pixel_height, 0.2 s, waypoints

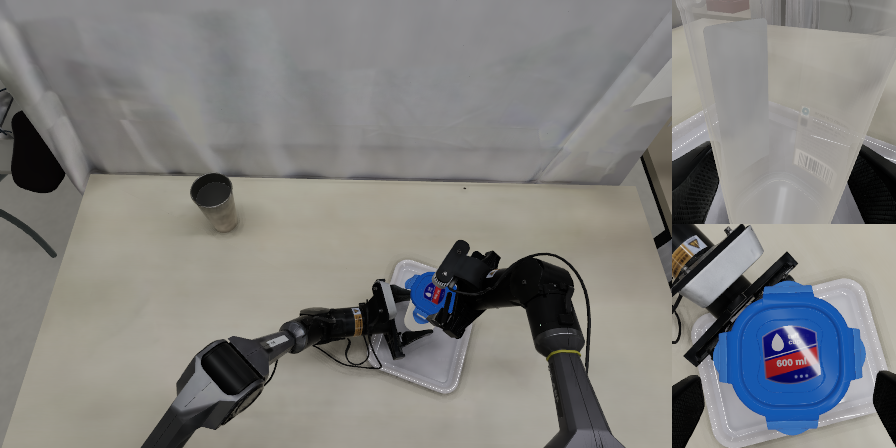R 204 791 280, -36 91 23, 56 1 83, 99. L 178 937 292, 95 23 18, 19 -1 -98, 72. Camera 992, 0 88 47, 100 -1 0

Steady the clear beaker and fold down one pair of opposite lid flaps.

R448297196499499500501 L420314056500500501493
